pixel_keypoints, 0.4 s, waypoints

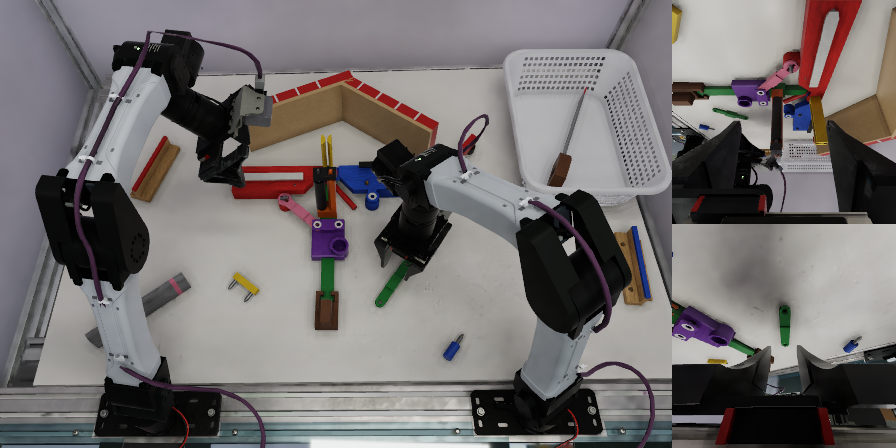R 109 74 961, 0 49 87, 82 50 -28, 41. L -158 -111 940, 66 37 65, 1 -87 49, 87. Camera 929, -3 -50 -87

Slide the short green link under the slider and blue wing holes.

R565527521545559519572584521 L350352500411365501405445499
